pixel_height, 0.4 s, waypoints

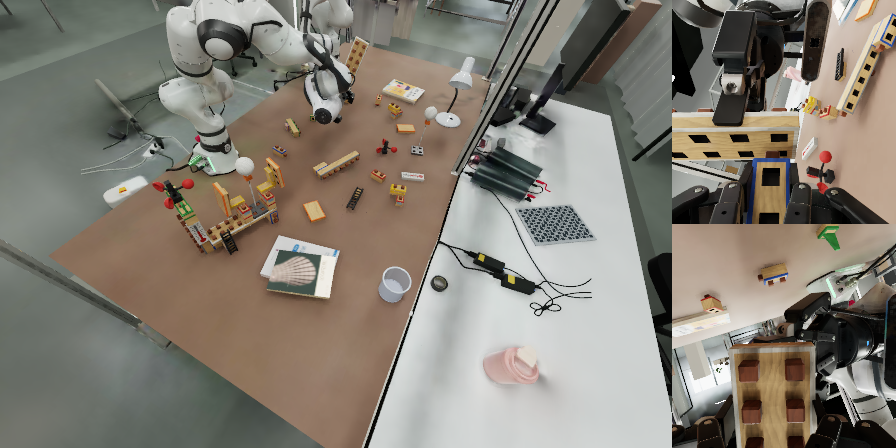R 71 622 1270, 24 14 96, -92 -29 27, 64. L 74 660 1298, 48 10 -87, -33 94 -8, 32. Camera 860, 5 80 60, 100 -6 0

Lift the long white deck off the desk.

R343085239501498500459 L342092209496499496468
